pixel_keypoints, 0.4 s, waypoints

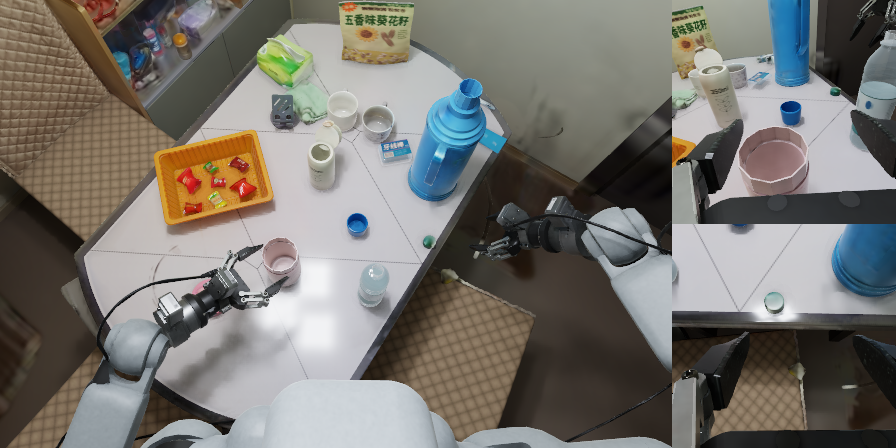R 317 19 1087, -49 0 87, 54 -79 30, 79. L -124 77 1000, 74 -45 50, 63 72 -29, 82. Camera 1147, 1 -37 -93

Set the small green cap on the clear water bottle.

R640488535612535539616491535 L435617526498620515479558517
